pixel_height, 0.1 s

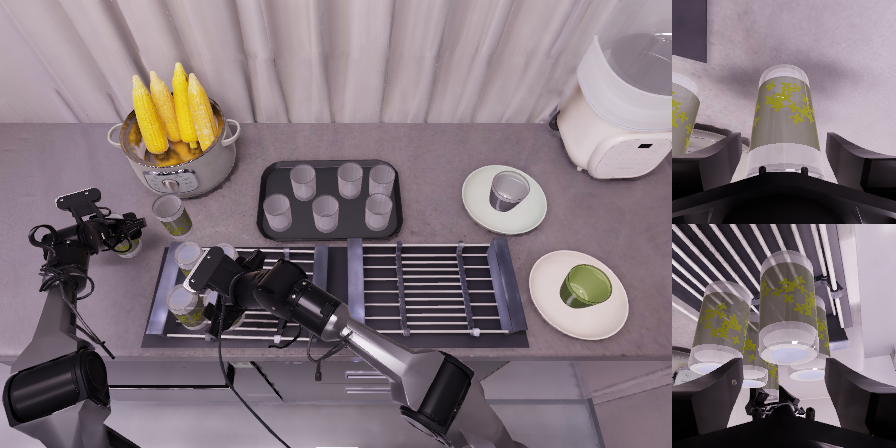R -219 719 285, -61 75 26, -41 -1 -91, 69. L -489 778 451, -22 80 57, -94 -1 -35, 79. Camera 859, -1 86 51, 100 1 0

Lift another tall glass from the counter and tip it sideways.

R229286157490504505501 L114231081500500500491
